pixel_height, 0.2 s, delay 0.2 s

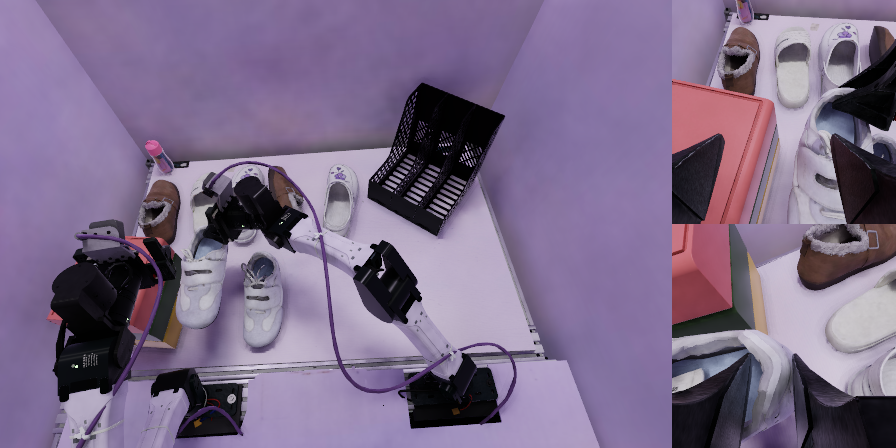R -332 725 445, -96 24 16, 22 24 95, 30. L -401 612 324, -18 24 96, 98 1 18, 82. Camera 924, -2 85 53, 100 3 0

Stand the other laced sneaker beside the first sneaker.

R212247123509495491470 L144252312
